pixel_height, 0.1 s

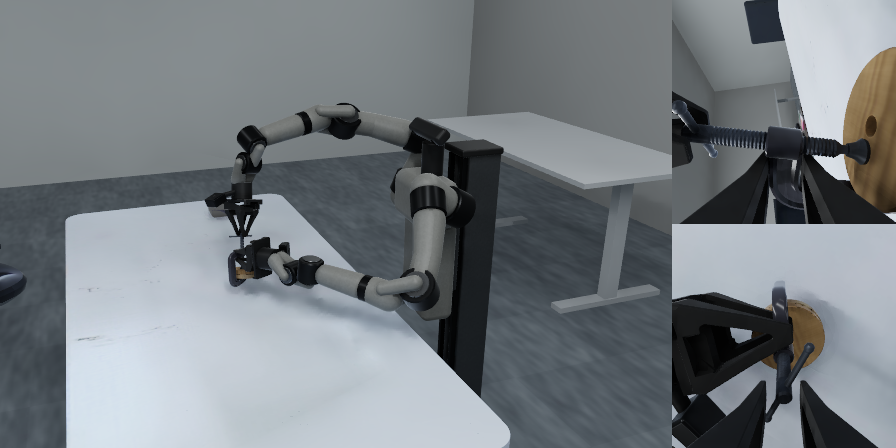R -255 660 1742, -1 96 -27, -74 18 65, 21. L -264 714 1711, -81 13 57, 5 99 -16, 19. Base. Camera 823, 0 34 94, 100 0 0

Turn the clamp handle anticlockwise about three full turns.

R242232163500500500499 L238255109500500500481 B500500500
